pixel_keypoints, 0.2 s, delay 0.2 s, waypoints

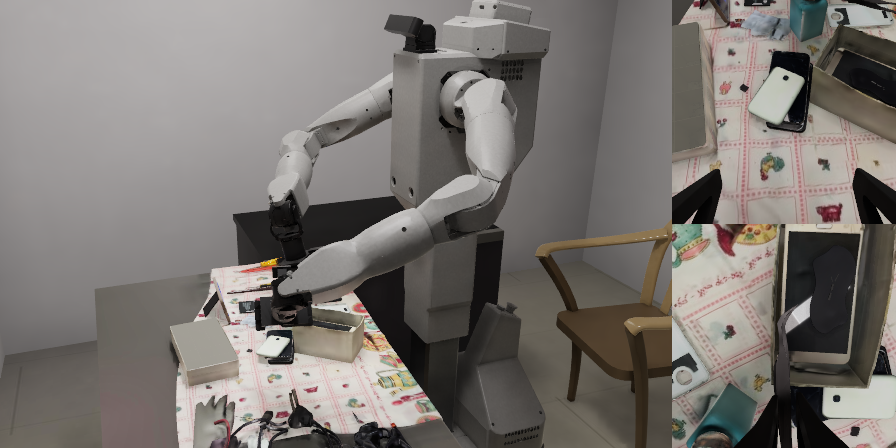R -82 171 1757, 25 94 23, -28 30 -91, 11. L -124 222 1539, -11 37 92, 99 -5 14, 81. Camera 913, 0 -94 -34

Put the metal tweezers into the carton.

R469554473483616470480621476 L450624501470641501424646501
